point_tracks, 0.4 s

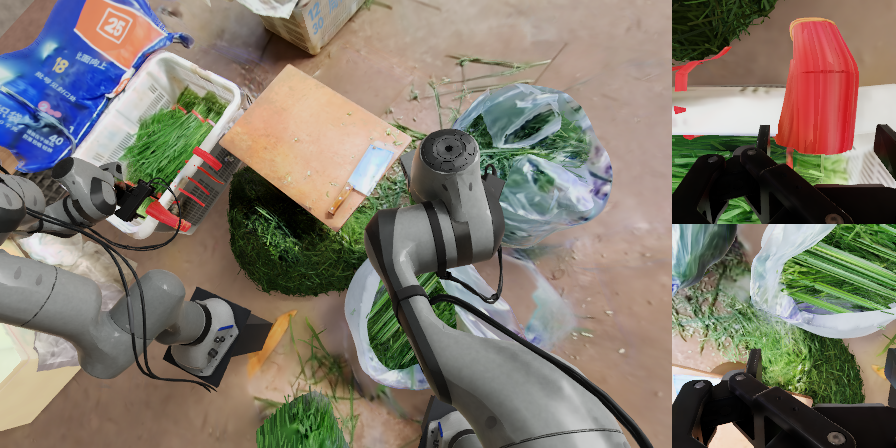R 196 -4 764, 16 26 95, -40 90 -18, 88. L -655 -59 1239, 16 26 95, -54 83 -13, 76. Camera 1444, -17 -26 -95
0: (431.7, 204.6, 0.650)
1: (435.3, 200.1, 0.773)
2: (417.5, 244.7, 0.754)
10: (124.6, 195.7, 1.125)
11: (141.2, 218.4, 1.233)
12: (157.9, 196.0, 1.246)

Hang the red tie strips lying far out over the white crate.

0: (431.7, 204.4, 0.650)
1: (435.2, 200.1, 0.774)
2: (417.6, 244.5, 0.754)
10: (109.3, 191.6, 1.025)
11: (127.9, 218.3, 1.132)
12: (148.4, 191.0, 1.146)
